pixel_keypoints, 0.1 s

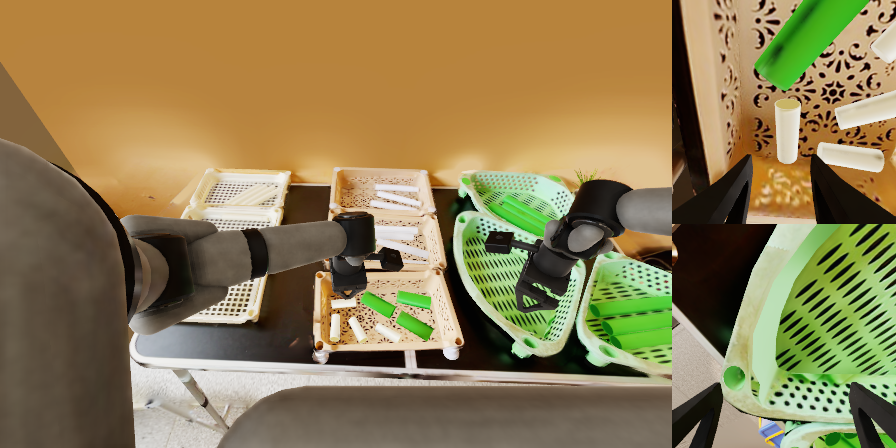R 372 132 640, -1 70 71, 56 -59 58, 79. L 23 139 719, 1 68 73, 11 72 -68, 36. Base. Camera 677, 0 -70 -72

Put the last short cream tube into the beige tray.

R721543500684632497697574503 L501536458502614453499565476
